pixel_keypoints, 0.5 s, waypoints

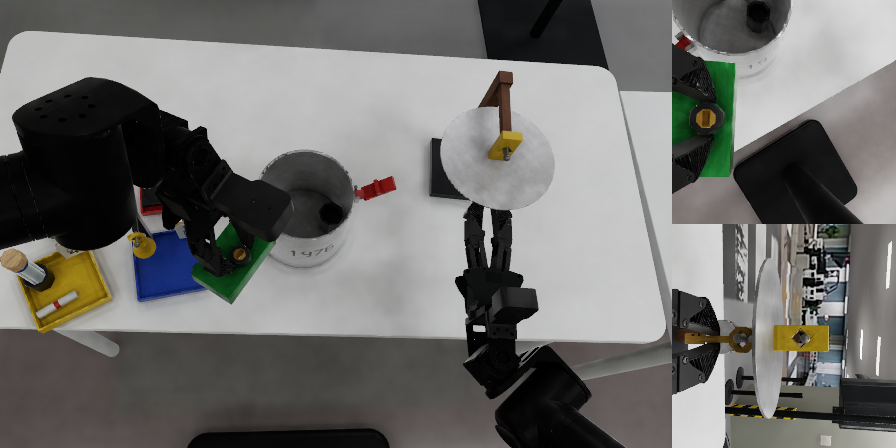R 243 -33 895, 8 -93 36, 99 10 5, 7. L -135 40 765, 16 49 86, -53 78 -34, 28. Camera 962, 8 -36 -93

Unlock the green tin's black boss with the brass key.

R650627486642515487654517487 L379523566396596558408585544
